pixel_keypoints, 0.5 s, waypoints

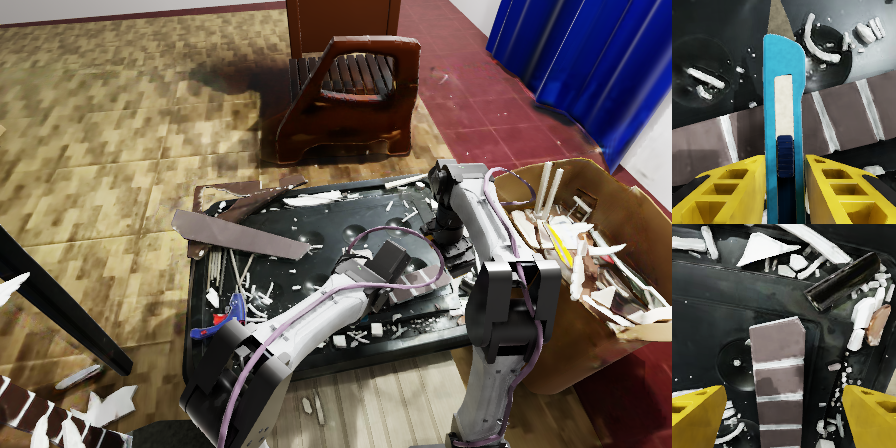R 244 75 815, 13 63 76, 35 69 -63, 75. L 53 166 790, -1 24 97, 99 -11 3, 24. Camera 785, 0 -63 -78

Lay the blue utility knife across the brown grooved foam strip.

R617494489598517495622569494 L526621539528623533512626532
